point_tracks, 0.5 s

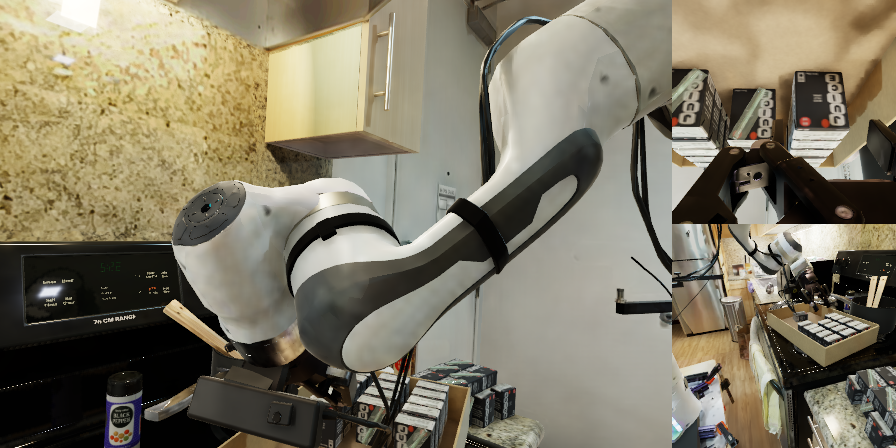R -27 237 549, 22 72 65, -93 -4 36, 64. Camera 325, 5 -100 0
0: (290.0, 354.2, 0.471)
1: (345.5, 406.7, 0.534)
2: (288.4, 394.2, 0.564)

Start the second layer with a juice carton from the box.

0: (285.0, 351.1, 0.477)
1: (342.0, 402.7, 0.540)
2: (287.1, 389.6, 0.572)
